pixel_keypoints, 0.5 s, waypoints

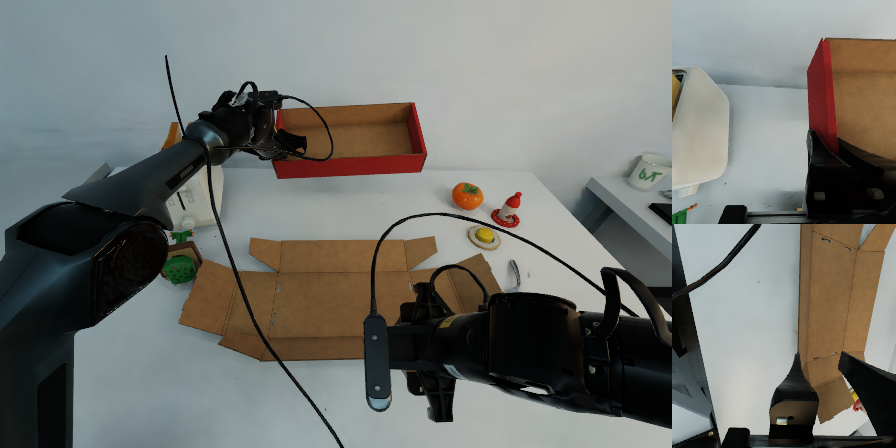R 99 169 393, -16 38 91, -1 -92 39, 50. L -129 -161 635, 2 -1 100, 100 -5 -3, 8. Camera 512, 2 -73 -68

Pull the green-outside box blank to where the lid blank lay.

R618676479570716486566634484 L430386537449408530440409530
